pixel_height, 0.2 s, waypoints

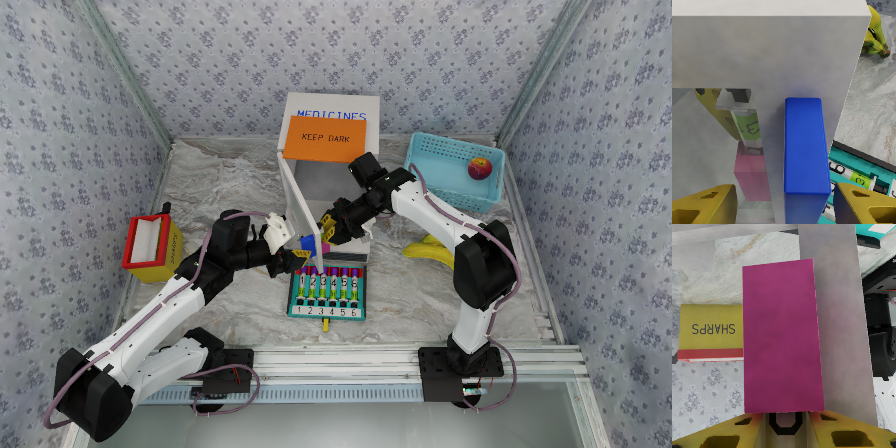R -29 782 423, -77 59 -25, 29 -3 -96, 16. L -79 755 381, 82 44 38, 42 -1 -91, 39. Camera 978, 0 86 50, 100 0 0

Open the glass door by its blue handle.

R324234200501500501518 L292249238498500502499
